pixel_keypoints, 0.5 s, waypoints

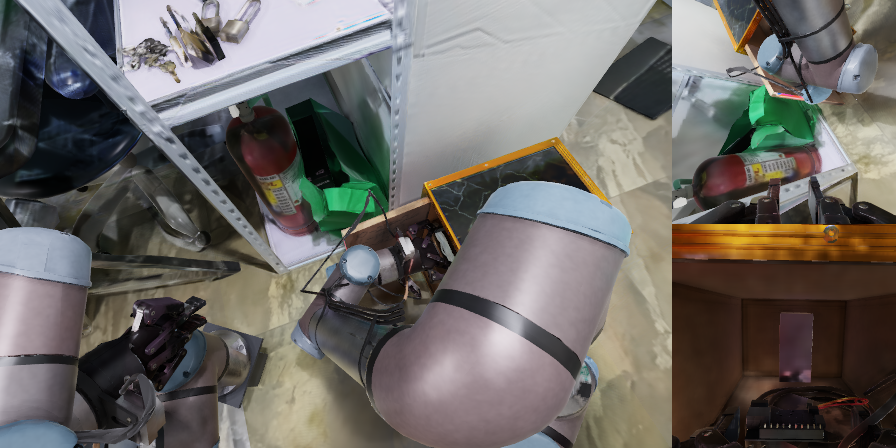R 291 43 799, 95 -28 15, 32 84 -44, 87. L -208 131 496, 35 -32 88, -12 92 38, 26. Camera 1061, -13 -42 -90

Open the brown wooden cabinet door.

R581543513616492511638553508 L286718500360650499359616502
